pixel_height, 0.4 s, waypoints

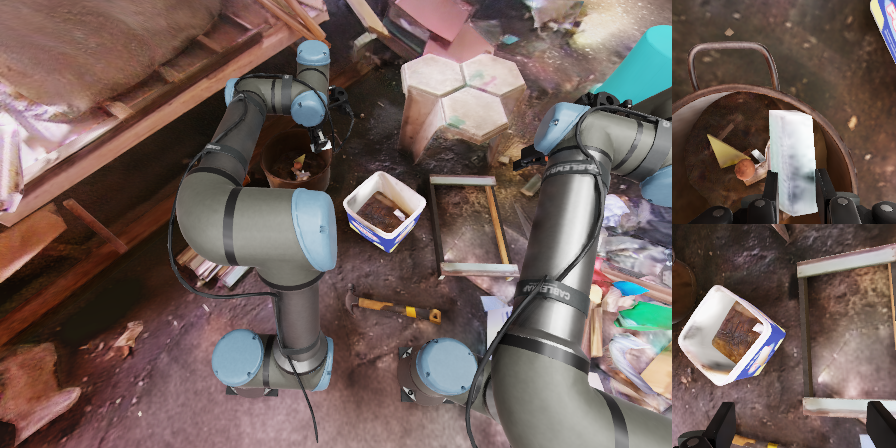R 434 604 467, -31 91 27, 94 33 -6, 87. L -51 806 720, 0 100 0, 39 0 -92, 27. Camera 1016, 1 87 49, 100 -1 0

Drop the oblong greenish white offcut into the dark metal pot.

R530173412500500500501 L307157121500500500473
